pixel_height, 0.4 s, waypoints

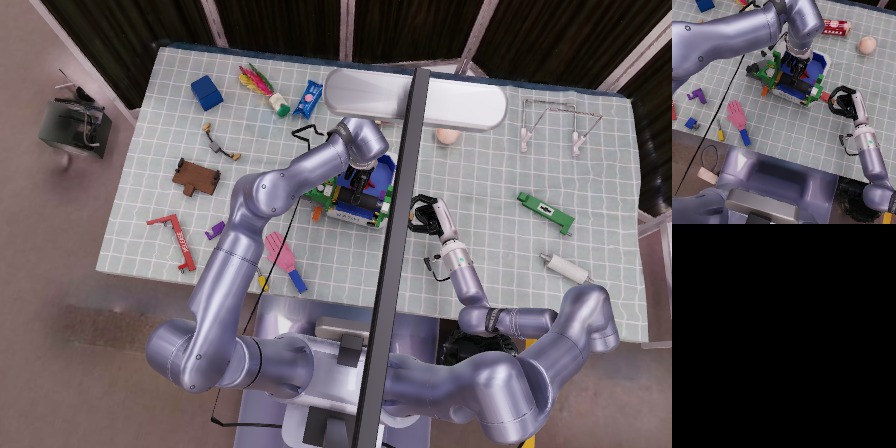R 160 1045 341, -95 -9 30, 29 8 95, 4, tips -24 96 102, -45 103 130, -41 79 80, -55 82 68, -71 77 58. L 49 1039 372, 3 68 -73, 20 71 68, 39, tips 11 98 125, 30 126 150, 33 77 94, 46 80 80, 63 78 73. Camera 1177, 0 96 28, 100 0 0

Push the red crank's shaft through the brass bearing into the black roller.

R403211132500500500499t500500500m500500500 L357198138500500500507t500500500i500500500l500500500
